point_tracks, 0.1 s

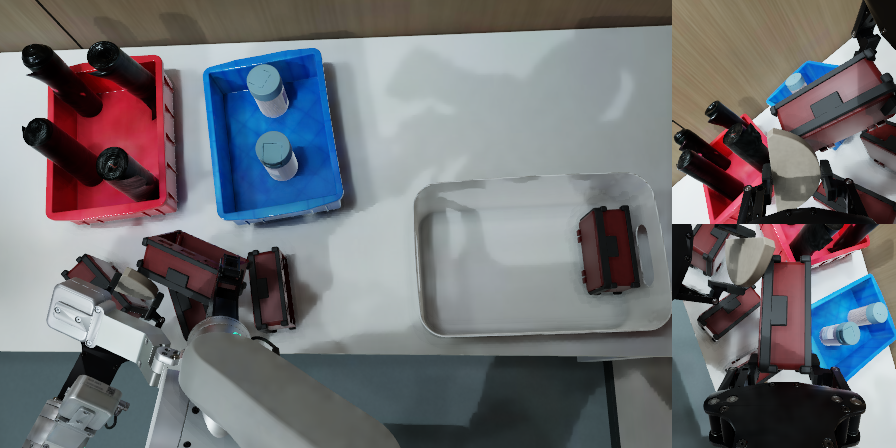R -127 72 664, -16 -27 95, 28 -93 -21, 46. L -238 85 701, 31 -84 45, 85 46 27, 46. Camera 861, -9 -25 -96
0: (219.5, 337.3, 0.550)
1: (214.9, 315.8, 0.671)
2: (229.2, 261.7, 0.657)
10: (81.9, 395.4, 0.646)
11: (159.3, 308.4, 0.709)
12: (107.0, 284.5, 0.692)

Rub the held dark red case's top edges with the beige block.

0: (219.4, 337.5, 0.550)
1: (219.4, 297.5, 0.666)
2: (223.7, 281.0, 0.662)
10: (104.9, 406.8, 0.638)
11: (180.5, 317.6, 0.700)
12: (132.2, 295.0, 0.685)
